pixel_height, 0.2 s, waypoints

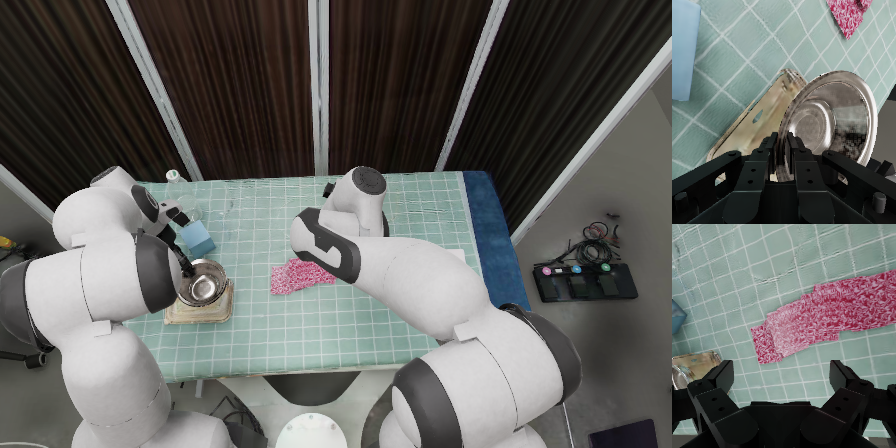R -27 988 492, -30 95 7, 93 31 -21, 85. L -373 1096 464, 39 86 -33, 64 -51 -57, 9. Camera 1189, 1 87 49, 100 -2 0

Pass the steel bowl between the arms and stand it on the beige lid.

R319244201500500500501 L174278070500501500491
